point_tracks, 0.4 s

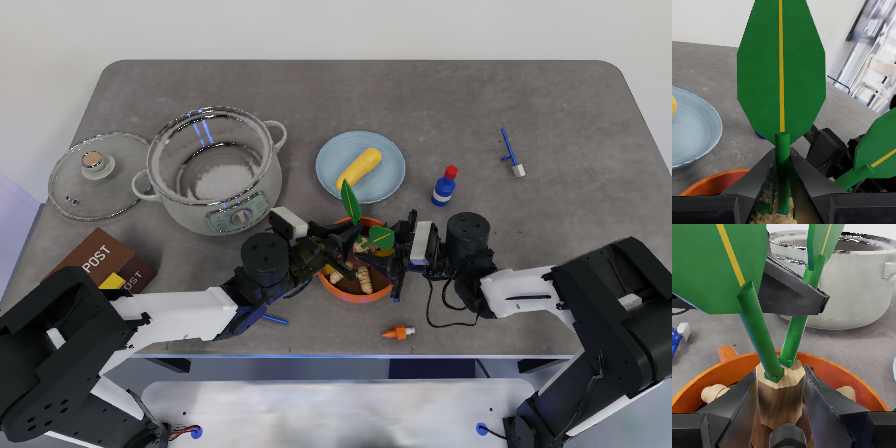R 45 42 706, -94 -13 32, 27 -85 46, 27. L 33 6 670, 77 -48 42, 62 43 -65, 7. Camera 739, 0 -47 -88
0: (430.4, 258.4, 0.668)
1: (358.3, 259.3, 0.695)
2: (364.8, 236.0, 0.716)
10: (297.7, 264.9, 0.620)
11: (361.0, 230.9, 0.661)
12: (350.3, 223.8, 0.679)

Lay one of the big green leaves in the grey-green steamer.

0: (431.1, 257.9, 0.669)
1: (361.4, 250.7, 0.705)
2: (364.4, 241.0, 0.714)
10: (296.8, 258.1, 0.601)
11: (361.2, 219.2, 0.636)
12: (353.3, 213.8, 0.649)
